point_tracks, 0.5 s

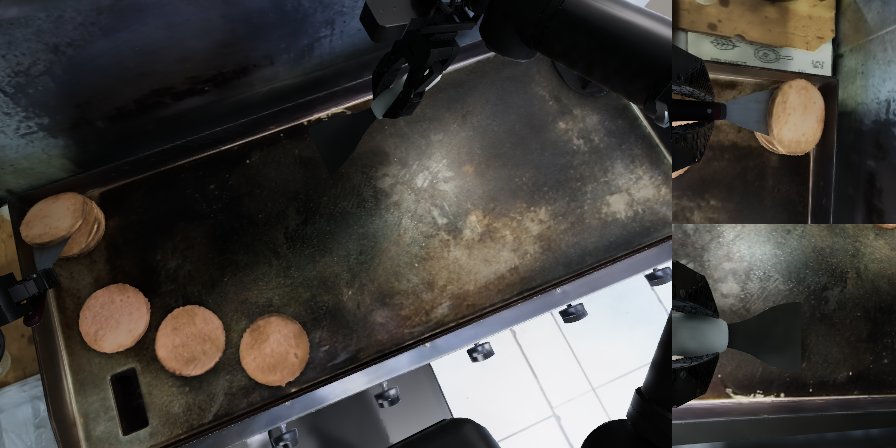R 80 -199 759, -34 43 84, -42 -87 27, 31. L -447 86 678, -17 -10 98, 92 -38 12, 19. Camera 805, 0 -29 -96
0: (418.7, 53.0, 0.658)
1: (390.3, 118.1, 0.752)
2: (376.8, 94.1, 0.766)
10: (-7.2, 303.2, 0.561)
11: (51.9, 276.3, 0.681)
12: (26.4, 286.4, 0.676)

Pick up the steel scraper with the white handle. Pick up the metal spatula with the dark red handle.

0: (418.8, 53.0, 0.659)
1: (386.3, 110.7, 0.757)
2: (381.0, 101.2, 0.762)
10: (-2.9, 327.9, 0.554)
11: (50.1, 299.1, 0.673)
12: (36.8, 304.4, 0.670)
